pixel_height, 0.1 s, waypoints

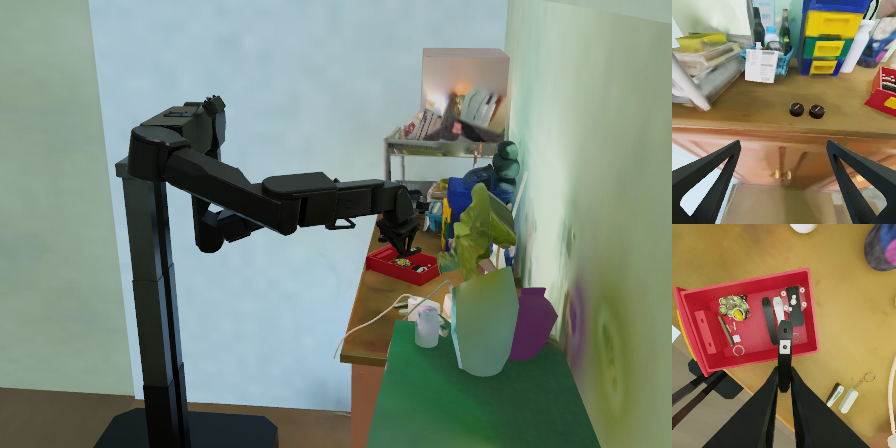R 176 673 1637, 22 96 16, 63 -1 -78, 13. L 51 720 2008, 93 35 -8, -8 -2 -100, 99. Camera 761, 0 34 94, 100 0 0

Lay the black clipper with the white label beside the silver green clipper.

R399261078501513502487 L352220041
